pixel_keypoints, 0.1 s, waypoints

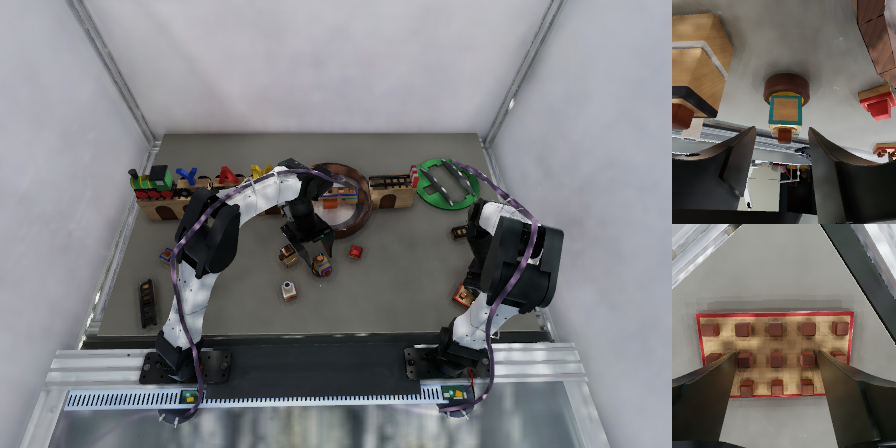R 394 156 939, 48 74 47, -59 67 -46, 83. L -48 85 944, 12 73 68, 84 -44 31, 52. Camera 902, 2 -54 -84

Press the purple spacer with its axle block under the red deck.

R636541500659566502641614498 L476503507494542507474559511
